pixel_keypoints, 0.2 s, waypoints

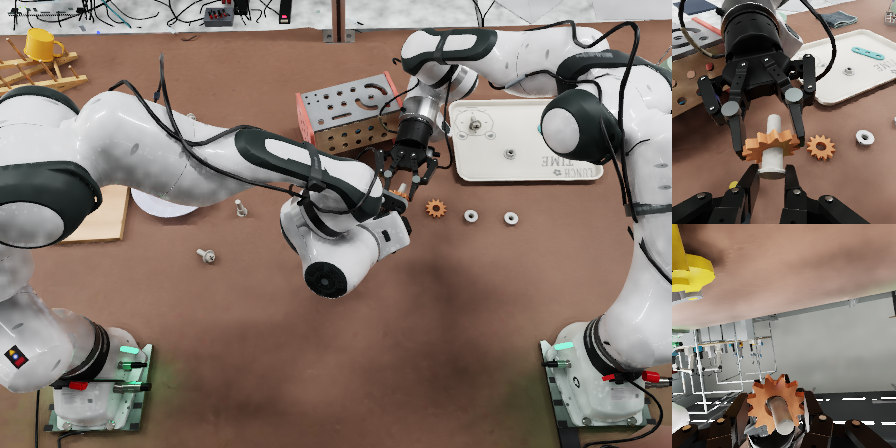R 138 -67 1026, -27 92 -28, 95 20 -24, 50. L 122 -33 1013, 40 -34 85, 87 43 -23, 24. Camera 1049, -2 -44 -90

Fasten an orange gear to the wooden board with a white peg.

R579389497557456495570461504 L537505500560480503551474497
